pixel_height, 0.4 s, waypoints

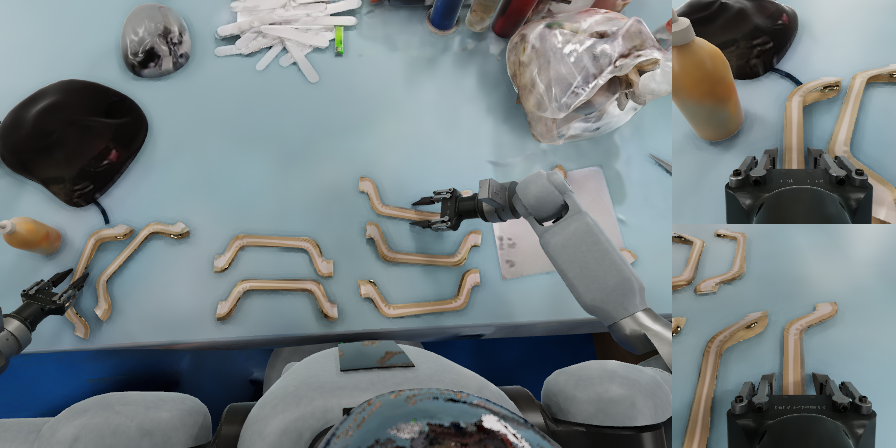R 183 1005 285, -70 71 10, 15 1 99, 44. L -582 1001 145, 18 71 69, 97 0 -25, 37. Camera 1015, 0 97 25, 100 0 0

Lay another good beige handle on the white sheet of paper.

R415213009501500500456 L071272041500500500505
